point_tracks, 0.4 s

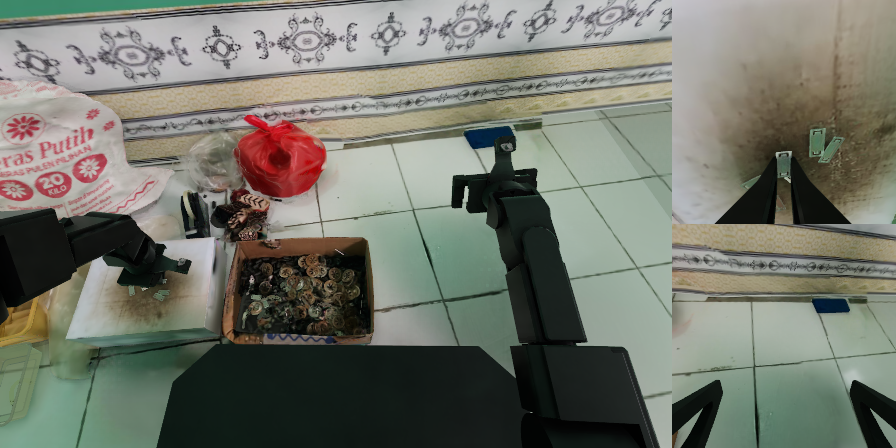R 302 -93 616, 10 -47 88, 99 -7 -15, 99. L -432 135 729, -8 56 82, -5 82 -57, 10. Base. Camera 835, 1 -50 -86
0: (505.6, 202.2, 0.511)
1: (452.1, 181.5, 0.625)
2: (513.2, 176.2, 0.608)
10: (135.3, 256.3, 0.630)
11: (156.3, 285.2, 0.720)
12: (161.0, 273.9, 0.737)
base: (0.000, 0.000, 0.000)

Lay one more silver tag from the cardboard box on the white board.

0: (505.5, 202.3, 0.511)
1: (452.0, 181.6, 0.625)
2: (513.1, 176.3, 0.608)
10: (135.0, 256.5, 0.630)
11: (155.2, 288.4, 0.716)
12: (162.2, 271.4, 0.741)
